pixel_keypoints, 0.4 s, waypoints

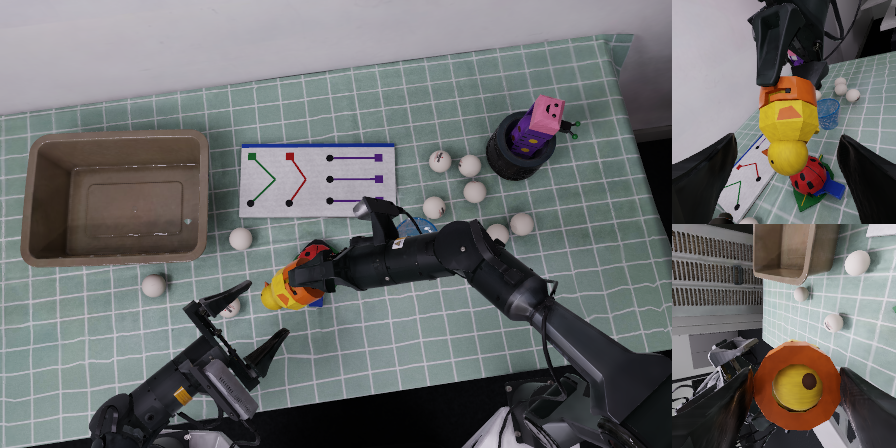R -33 71 784, -84 20 50, 52 4 85, 61. L -102 123 783, 74 -60 31, 55 80 22, 80. Camera 1002, 0 -23 -97

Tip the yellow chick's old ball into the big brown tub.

R553555497462579501489576491 L360714504450666503410587504
